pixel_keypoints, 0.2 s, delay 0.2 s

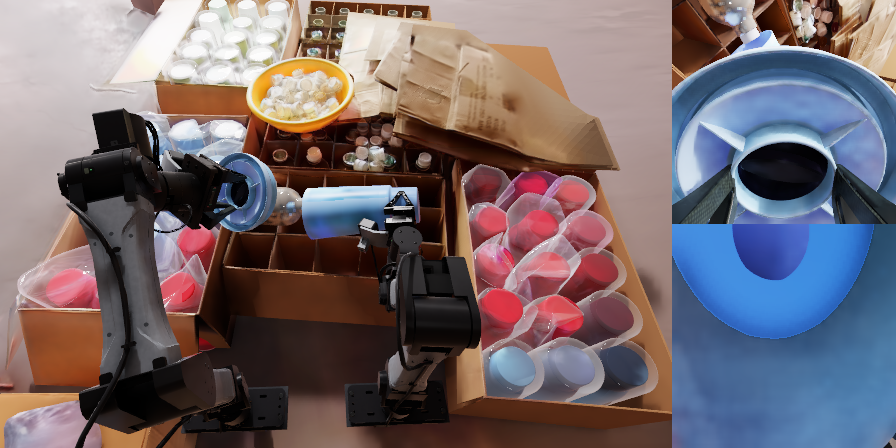R 163 -34 873, 16 -74 66, -24 -67 -70, 91. L -178 -55 622, 52 -7 85, 38 -88 -30, 56. Camera 1127, 1 -56 -83

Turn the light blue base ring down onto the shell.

R531528519546482487537454521 L338453506404443512398469491
